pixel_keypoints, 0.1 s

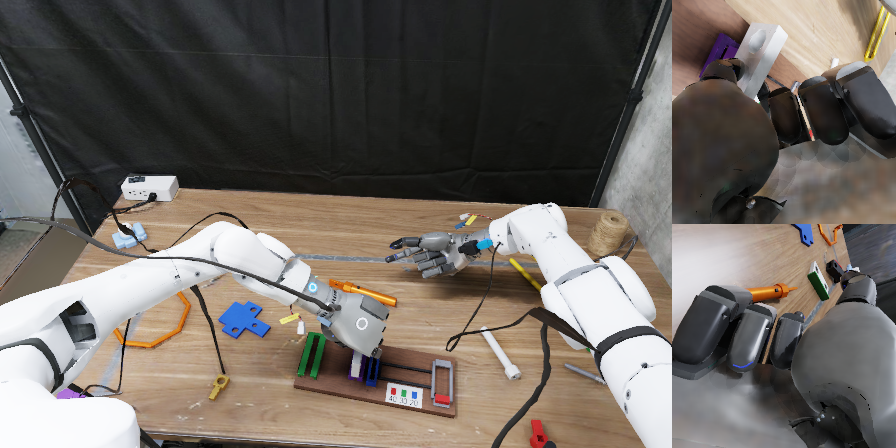R 127 68 1002, -92 32 -20, 3 -47 -88, 59, tips -79 -130 231, -76 -199 232, -31 -138 134, -12 -143 127, 7 -146 125. L 45 233 871, 9 33 94, 98 14 -14, 13, tips -48 160 217, -49 181 218, -18 147 127, 0 152 117, 17 159 112. Camera 836, 1 -75 -66

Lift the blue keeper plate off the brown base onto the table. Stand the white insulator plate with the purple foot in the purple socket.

R605520500555558503560534497t500500500i500501500 L520675502528684502518681500t500500500i500500500
